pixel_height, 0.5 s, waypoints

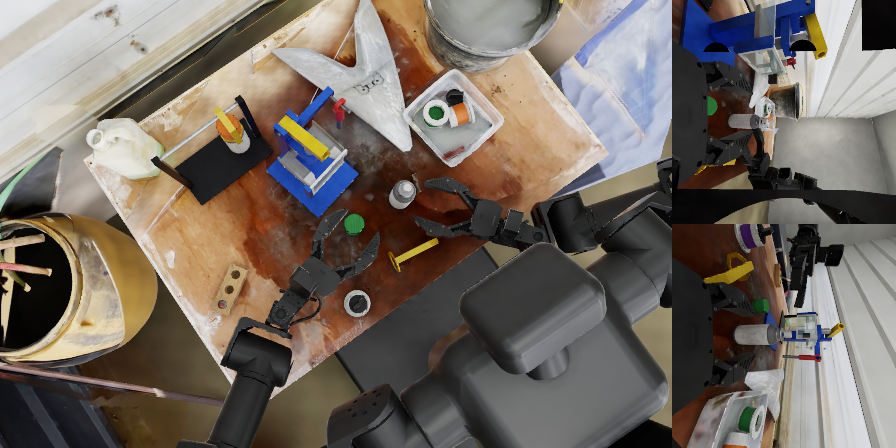R 185 1156 197, -93 16 32, 33 0 94, 75. L 50 1069 136, 60 18 78, 79 0 -61, 74. Camera 1210, 0 99 12, 100 0 0

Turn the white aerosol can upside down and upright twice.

R398194046500500500501 L361223140500500500501
